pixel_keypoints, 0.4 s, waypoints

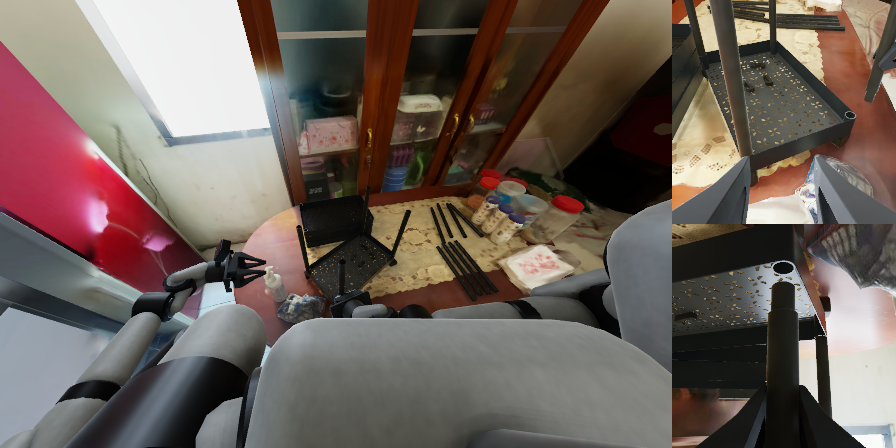R 16 212 533, -28 3 96, -92 29 -28, 15. L -217 128 553, 93 -1 36, 27 68 -68, 33. Base. Camera 691, 0 -70 -72

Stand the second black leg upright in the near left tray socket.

R521638525508609516502614524 L380571500427579494427552505 B500500500
